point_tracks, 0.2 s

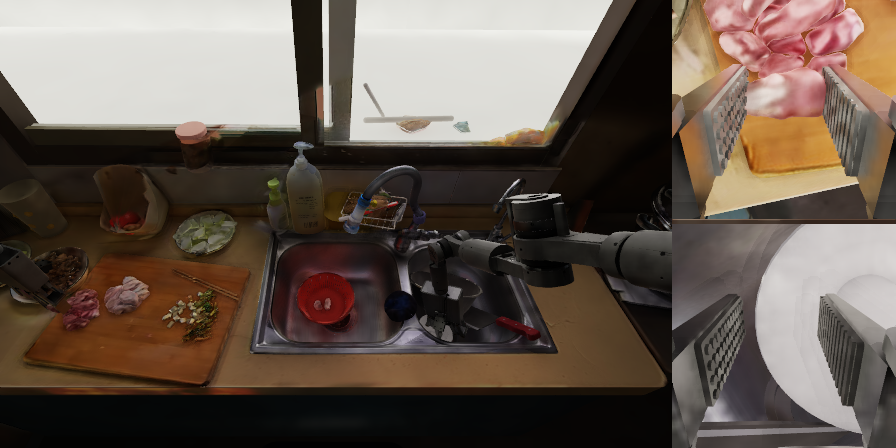R 321 325 921, 27 80 54, -81 -12 58, 38. L -668 193 763, -1 69 72, 96 21 -19, 36. Base. Camera 950, 1 -68 -73
0: (443.8, 309.6, 0.857)
1: (458.0, 340.1, 0.904)
2: (437.7, 333.6, 0.938)
10: (20.4, 275.9, 0.677)
11: (65.2, 307.9, 0.758)
12: (46.6, 301.9, 0.768)
base: (0.000, 0.000, 0.000)

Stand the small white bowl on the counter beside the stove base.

0: (444.3, 311.2, 0.864)
1: (458.0, 341.2, 0.912)
2: (438.4, 334.9, 0.945)
10: (20.8, 276.0, 0.678)
11: (64.5, 307.5, 0.759)
12: (47.9, 302.2, 0.769)
